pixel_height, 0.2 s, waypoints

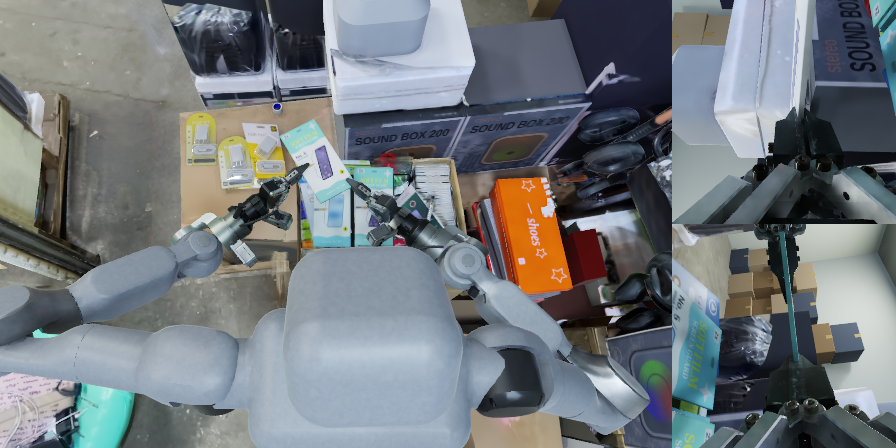R 25 948 417, -77 0 64, 1 -100 0, 3. L -68 947 453, 74 0 67, -1 100 0, 3. Camera 1316, 0 95 32, 100 0 0

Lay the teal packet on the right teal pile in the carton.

R349181368500500500497 L307166369500500500497
